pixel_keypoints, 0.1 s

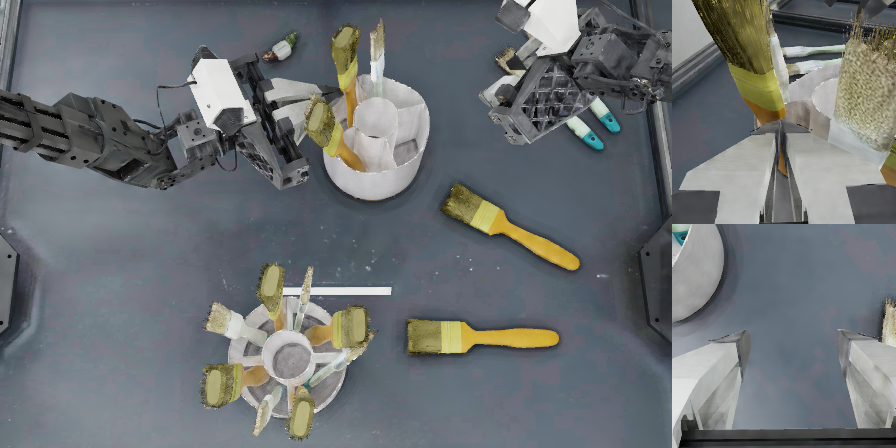R 185 -162 770, -42 -13 90, 63 -75 18, 47. L -12 -140 782, 90 -37 23, 42 87 -26, 0. Camera 822, 0 -28 -96

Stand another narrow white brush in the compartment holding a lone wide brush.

R740239513658305522697242521 L387385519487350529479329529
